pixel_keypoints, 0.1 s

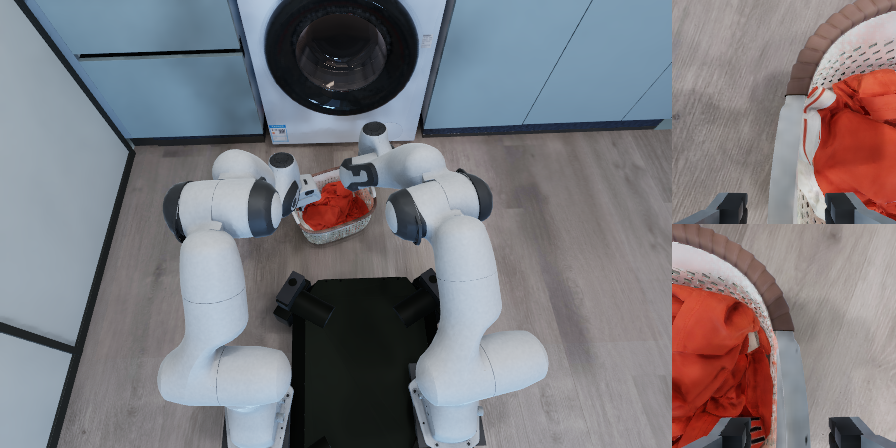R 118 -148 1399, 2 46 89, 93 -35 16, 41. L -147 -46 1357, 2 48 88, 93 -33 16, 42. Camera 1321, -2 -48 -88

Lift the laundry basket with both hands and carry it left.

R536404489521442487546429492 L452447487470469490443484486
